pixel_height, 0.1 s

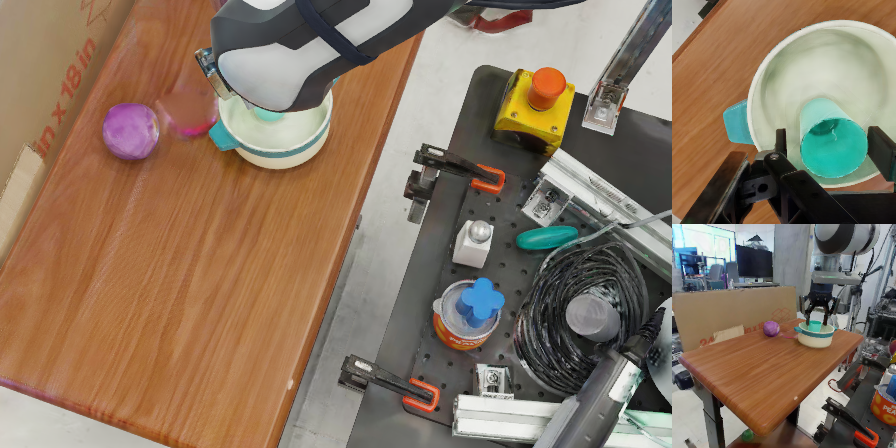R -71 804 461, 0 100 1, -88 1 -48, 62. Camera 870, 0 94 34, 100 0 0

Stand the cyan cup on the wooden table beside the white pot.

R269086058499500501499
